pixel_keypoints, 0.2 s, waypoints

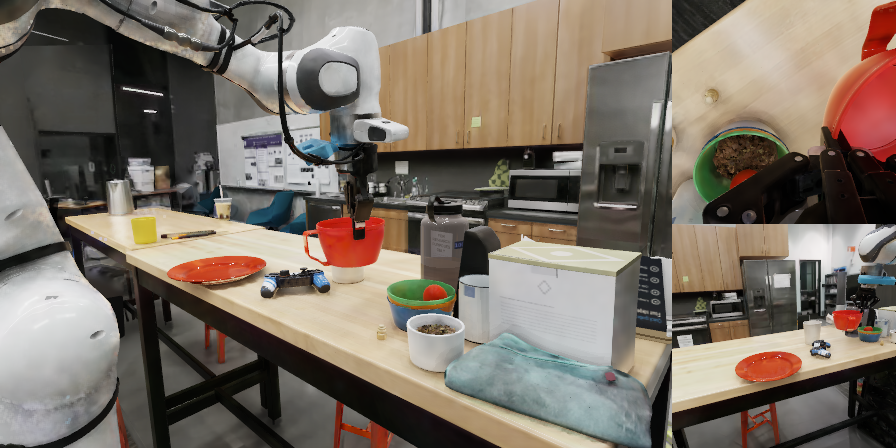R 42 17 740, 4 96 29, -18 -28 94, 3. Camera 294, -4 -99 -15

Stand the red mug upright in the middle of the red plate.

R489397555491492551490489543
